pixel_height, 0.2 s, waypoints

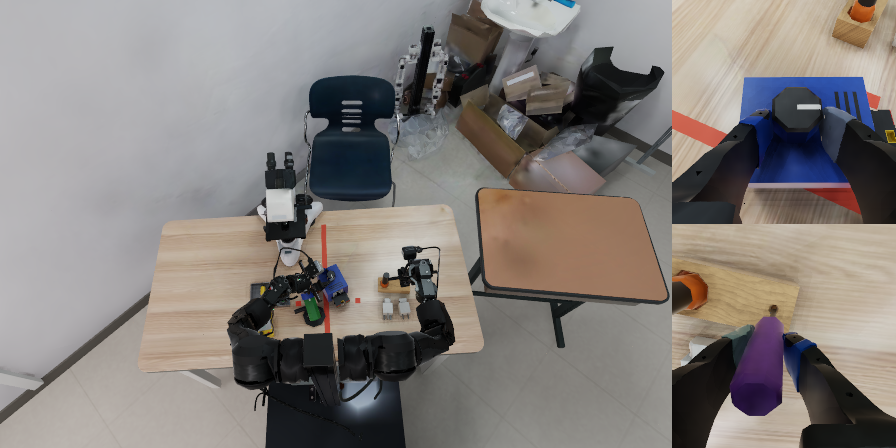R 229 1286 524, -4 97 23, 99 0 16, 19. L -47 1286 539, 79 47 39, 44 0 -90, 30. Camera 1380, -2 86 50, 100 2 0

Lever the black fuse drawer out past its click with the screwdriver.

R408280085499500500481 L330276093500500500470
